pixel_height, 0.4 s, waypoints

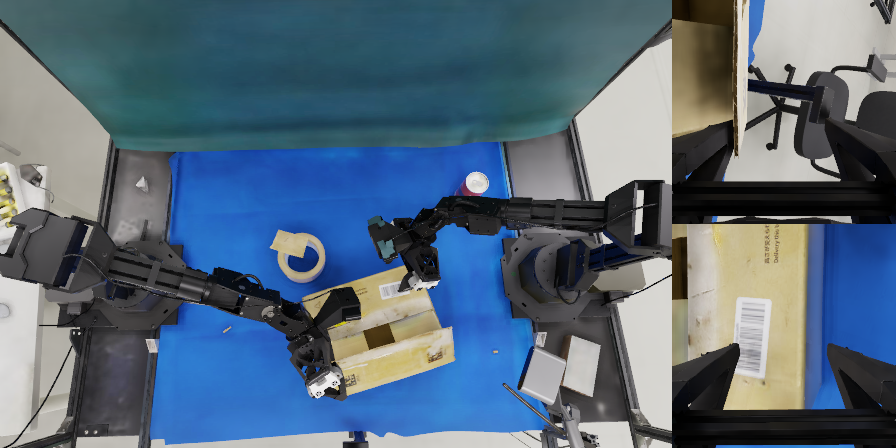R 126 888 142, -34 85 -40, -29 31 90, 65. L 3 809 -62, 52 62 -58, 24 -76 -60, 64. Camera 1006, 0 96 27, 100 0 0

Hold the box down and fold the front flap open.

R398275109500499497500 L350414215500500496501
